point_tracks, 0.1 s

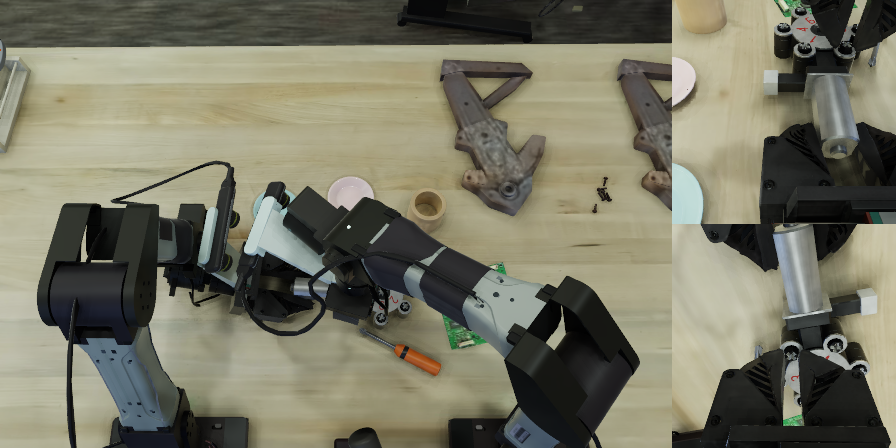R 32 116 864, -1 37 93, 28 -89 36, 11. L -46 105 907, 95 19 24, -9 92 -38, 29. Camera 893, -1 -38 -93
0: (361.0, 277.4, 0.752)
1: (354.4, 309.4, 0.858)
2: (359.7, 290.4, 0.869)
10: (232.8, 277.2, 0.878)
11: (305.8, 304.2, 0.897)
12: (309.0, 274.9, 0.916)

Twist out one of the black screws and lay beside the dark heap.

0: (360.8, 277.4, 0.752)
1: (360.5, 306.5, 0.860)
2: (356.2, 294.4, 0.867)
10: (232.8, 277.2, 0.878)
11: (306.7, 295.5, 0.903)
12: (308.0, 283.4, 0.910)
